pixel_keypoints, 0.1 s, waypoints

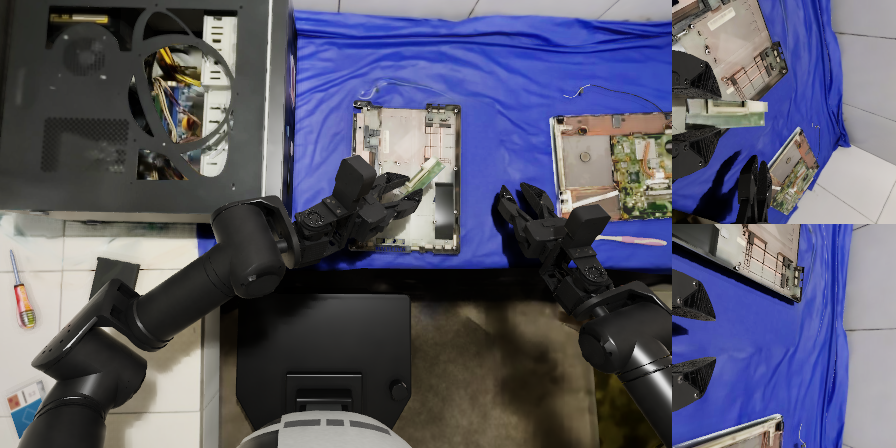R 374 -75 805, -12 -73 67, 99 -13 4, 36. L 142 -71 720, 74 -38 55, 63 68 -38, 28. Camera 843, 3 -8 -100

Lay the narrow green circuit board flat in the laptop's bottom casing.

R704510500662449500691444500 L543458549584436566577426548
